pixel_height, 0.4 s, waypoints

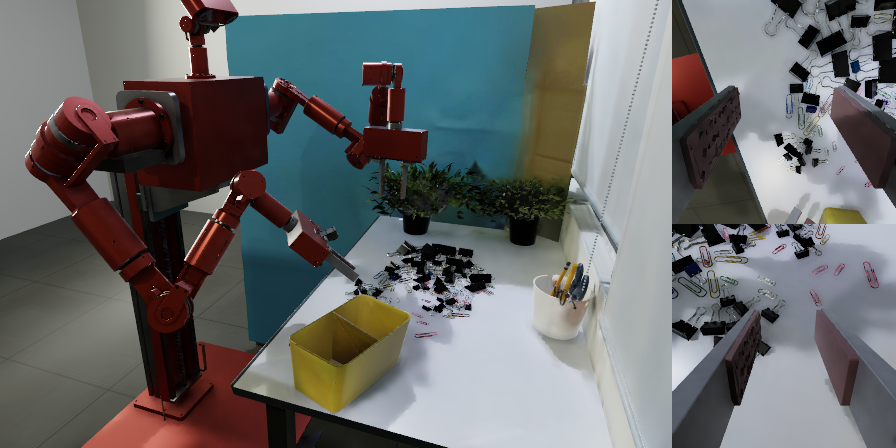R 32 446 913, 73 67 9, 15 -4 -99, 33. L 152 334 1165, 0 100 -1, 85 0 -53, 54. Camera 544, 0 34 94, 100 0 0

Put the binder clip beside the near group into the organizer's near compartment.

R356267052504533475505 L392192210500500500499
